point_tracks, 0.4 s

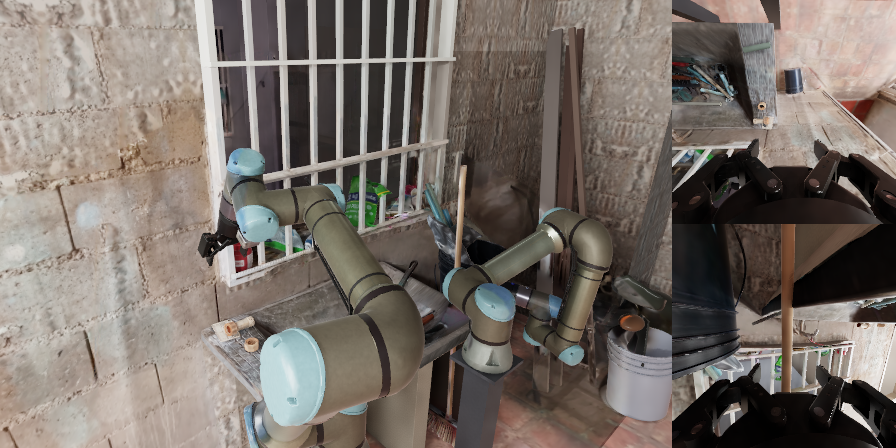R 522 213 1740, -86 -28 43, -50 35 -79, 87. L -276 86 1130, -31 69 66, -77 22 -60, 87. Camera 909, 0 -93 -36
0: (502.7, 289.6, 1.688)
1: (474.7, 273.1, 1.782)
2: (467.3, 285.4, 1.697)
10: (233.6, 225.5, 1.051)
11: (205.9, 264.4, 1.098)
12: (245.1, 252.8, 1.162)

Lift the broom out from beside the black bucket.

0: (487.7, 284.4, 1.713)
1: (459.8, 269.9, 1.795)
2: (453.9, 278.6, 1.733)
10: (233.6, 225.5, 1.051)
11: (205.9, 264.3, 1.098)
12: (245.1, 252.8, 1.162)
